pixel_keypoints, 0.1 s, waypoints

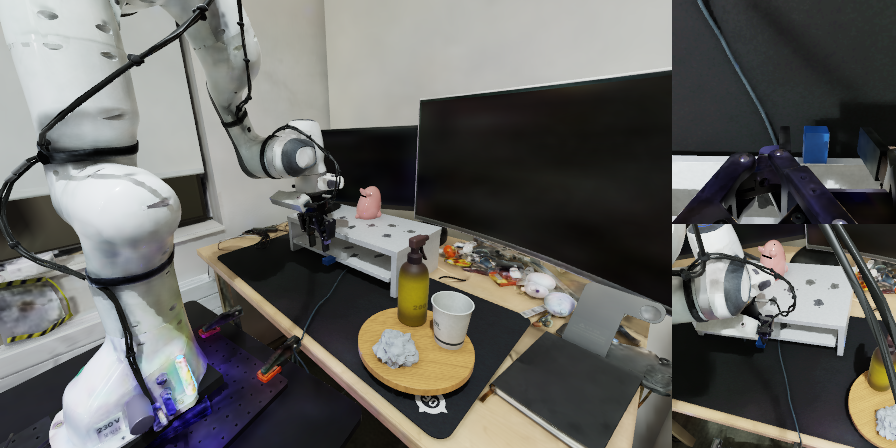R -49 64 847, 8 93 36, -70 -20 69, 54. Camera 449, -5 -94 -33

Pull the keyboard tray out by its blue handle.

R487496541498556545483546535
